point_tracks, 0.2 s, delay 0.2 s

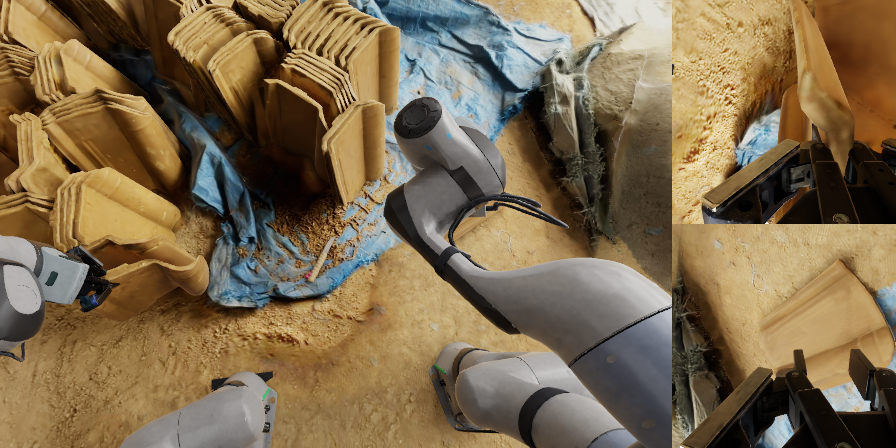R 270 -70 757, 46 23 86, -89 5 46, 40. L -469 121 691, 4 27 96, -49 -83 26, 10. Camera 1015, 0 -30 -95
0: (445.1, 174.4, 0.654)
1: (468.3, 192.3, 0.744)
2: (440.8, 194.6, 0.771)
10: (62.7, 275.0, 0.576)
11: (108.6, 275.9, 0.695)
12: (113.1, 288.4, 0.687)

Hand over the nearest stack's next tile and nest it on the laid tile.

0: (464.0, 146.1, 0.571)
1: (467.5, 189.4, 0.666)
2: (439.0, 179.0, 0.687)
10: (64.4, 248.8, 0.514)
11: (113.2, 258.7, 0.631)
12: (116.2, 268.2, 0.625)
